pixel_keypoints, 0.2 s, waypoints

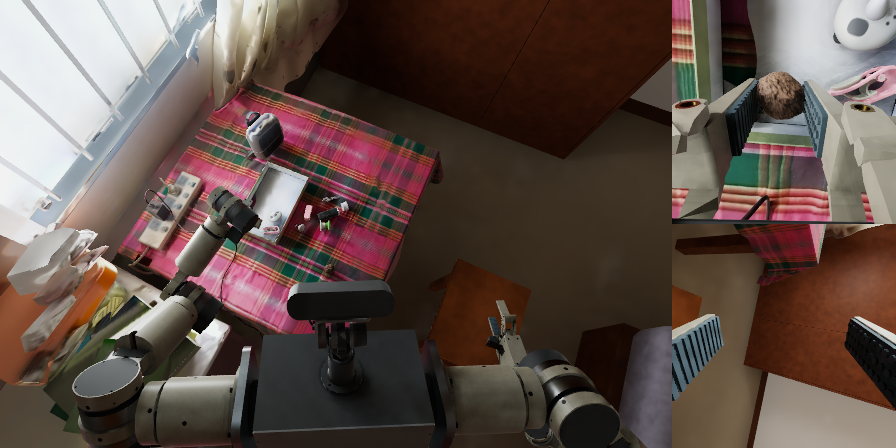R 447 239 1146, -3 -72 69, -1 -69 -73, 76. L -269 -3 1295, 5 20 98, 94 32 -12, 29. Camera 1248, 1 -36 -93

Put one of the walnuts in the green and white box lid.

L405487502419500504413498501
